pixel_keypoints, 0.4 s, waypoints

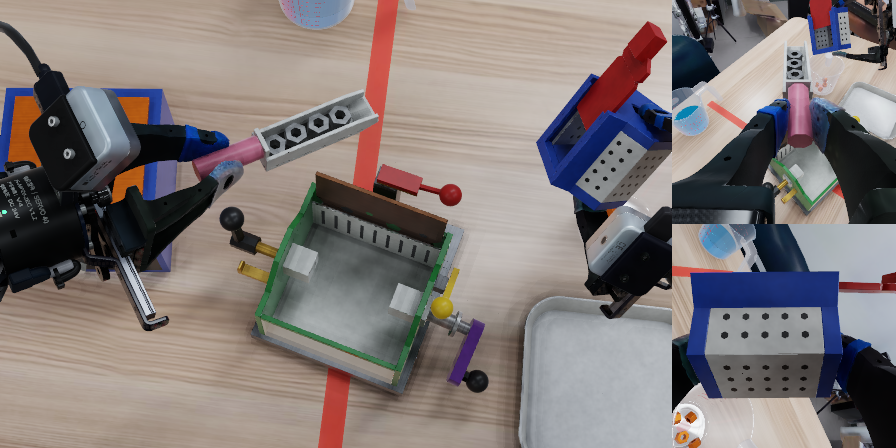R 200 -53 766, -44 -74 51, 48 -68 -56, 68. L -67 -40 650, 85 -32 41, 46 84 -29, 13. Camera 913, 0 -33 -94

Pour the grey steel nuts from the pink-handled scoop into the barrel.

R815592516675437475743347506 L201496500398421503384381497
